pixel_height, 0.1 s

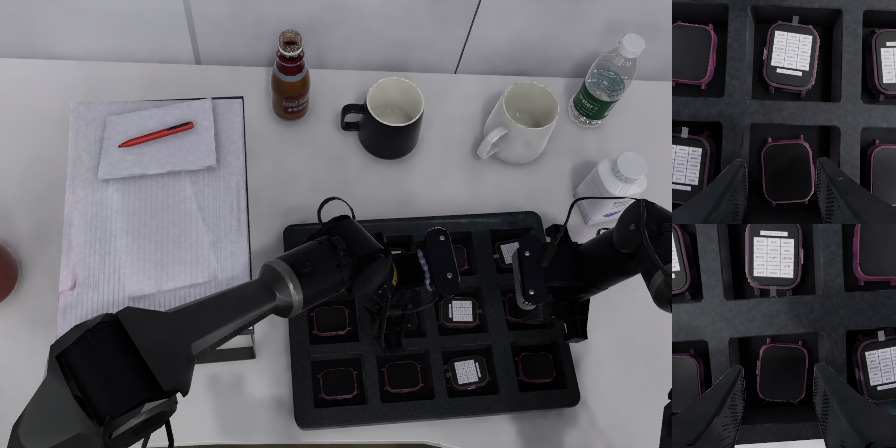R 299 869 292, -30 95 -1, -2 0 100, 42. L 130 873 283, 36 93 7, 14 2 -99, 41. Camera 933, 5 91 41, 100 -6 0

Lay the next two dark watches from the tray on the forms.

R529301053500501499499 L399311050498500505499
